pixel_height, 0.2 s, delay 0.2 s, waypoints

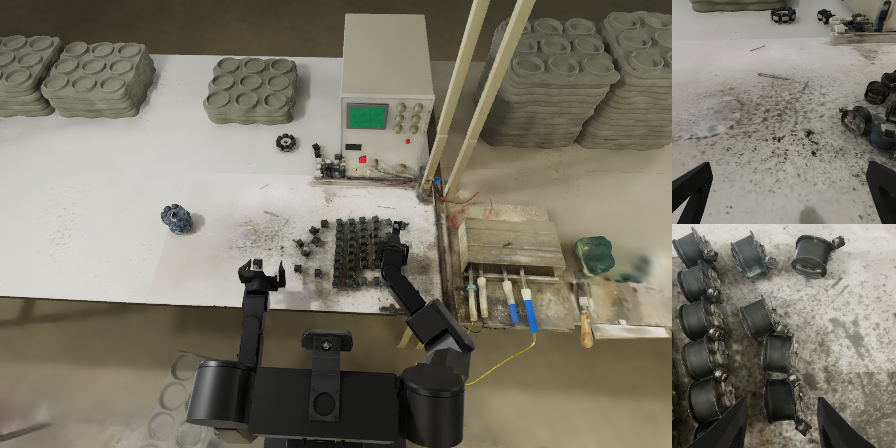R 176 1218 628, 12 81 58, 98 0 -20, 43. L -248 1175 557, 3 32 95, 100 2 -4, 99. Camera 1268, -1 86 52, 100 1 0

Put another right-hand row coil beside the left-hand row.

R393252025497501500501
